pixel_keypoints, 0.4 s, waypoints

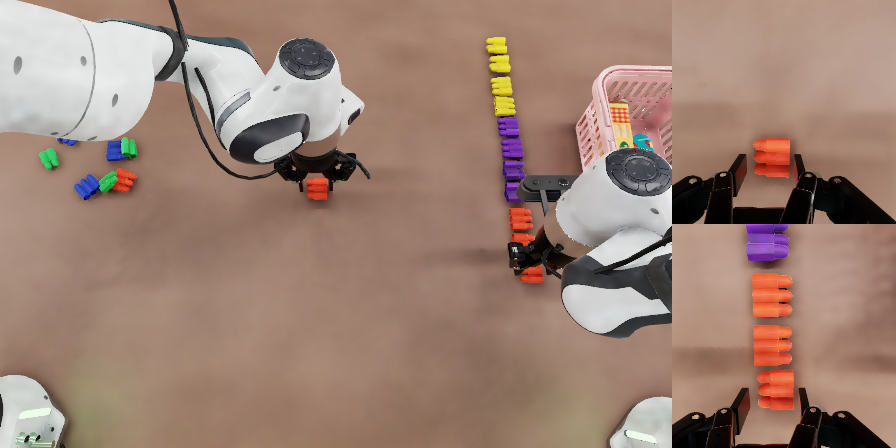R 346 77 900, 1 39 92, 100 -1 0, 51. L -37 -75 963, 0 36 93, 100 0 0, 51. Camera 892, 0 -38 -93

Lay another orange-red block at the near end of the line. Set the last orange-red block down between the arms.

R701494459651536464699536465 L450370454477424459433423459
